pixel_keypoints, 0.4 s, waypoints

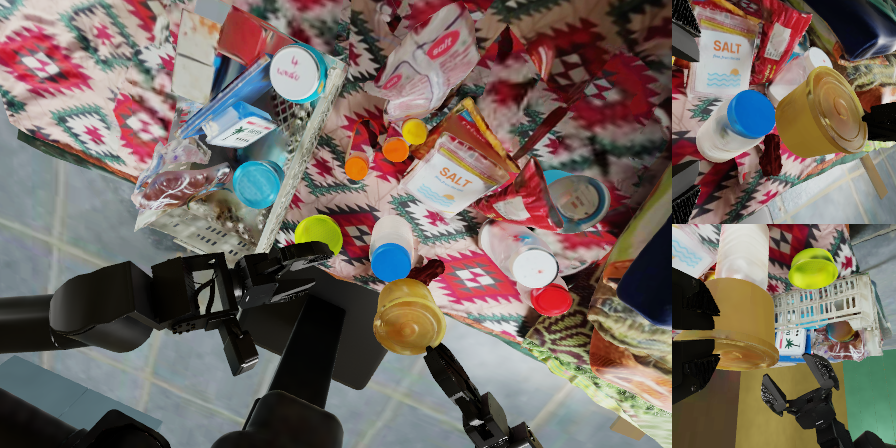R 171 225 623, -60 -78 17, -36 8 -93, 8. L -14 77 624, 85 -9 53, -39 58 71, 82. Camera 797, -16 35 -92

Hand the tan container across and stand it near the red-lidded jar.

R688825566650732551651739565 L484563570529590541546527602
